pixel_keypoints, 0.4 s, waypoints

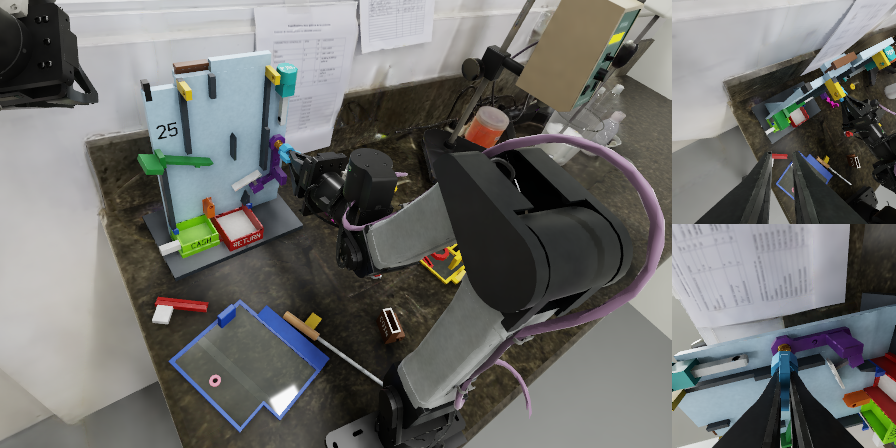R -69 -110 646, -60 -59 54, -25 78 57, 6. L -267 -133 392, 4 7 100, 99 -13 -3, 17. Camera 597, 20 -64 -74

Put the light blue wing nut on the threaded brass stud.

R502461497461396501459411495 L132205500258305500228310500
